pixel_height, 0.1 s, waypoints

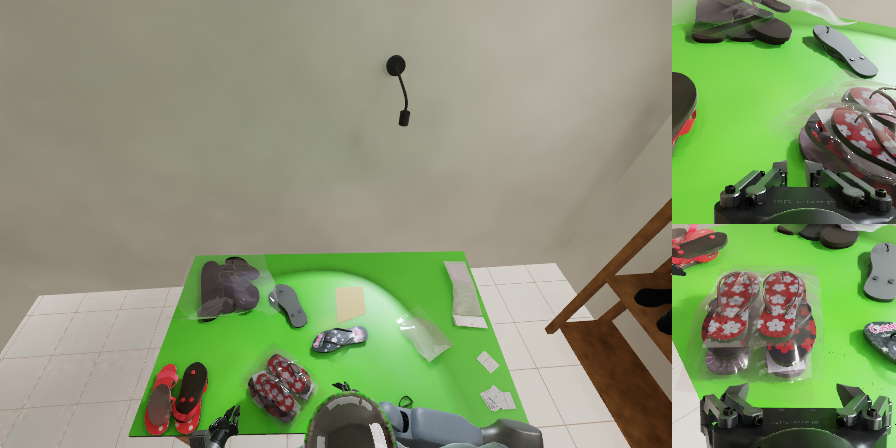R -48 1209 352, -60 68 42, 57 -1 82, 89. L -350 1215 320, 6 63 77, 99 -15 4, 18. Camera 1300, -1 71 70, 100 1 0

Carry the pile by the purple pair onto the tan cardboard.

R323396087500500500501 L237408083500502500499
